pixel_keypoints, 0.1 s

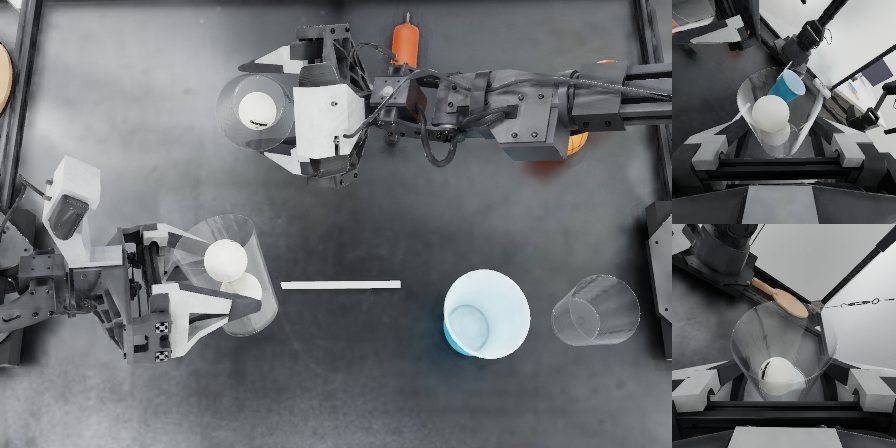R -85 -120 686, -88 -9 46, -6 -95 -29, 67. L -91 53 625, 94 -5 34, 31 50 -81, 67. Camera 809, -1 -28 -96

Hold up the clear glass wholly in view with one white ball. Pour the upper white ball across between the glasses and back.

R511312517412369512409248526 L246604527388627544370545526
